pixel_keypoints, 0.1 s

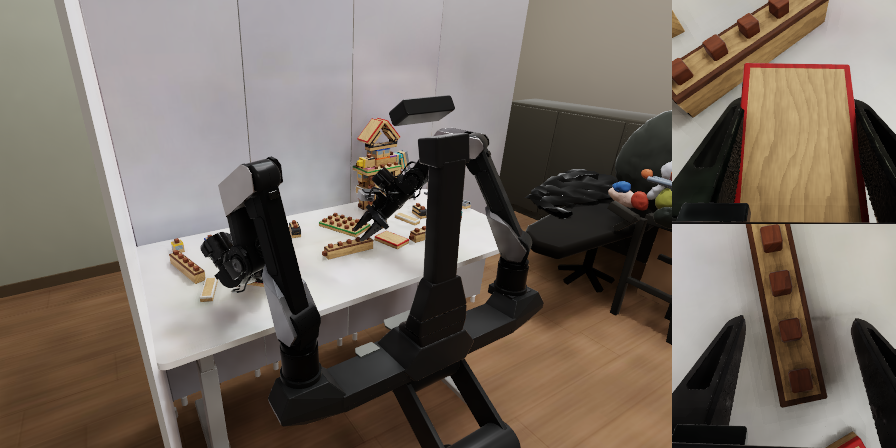R 76 27 1292, -72 69 11, -25 -41 88, 62. L -198 120 1095, 16 4 99, 98 10 -17, 63. Camera 613, 0 -91 -41

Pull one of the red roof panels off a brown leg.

R561473502534519506528501513 L404584477425578486409577475
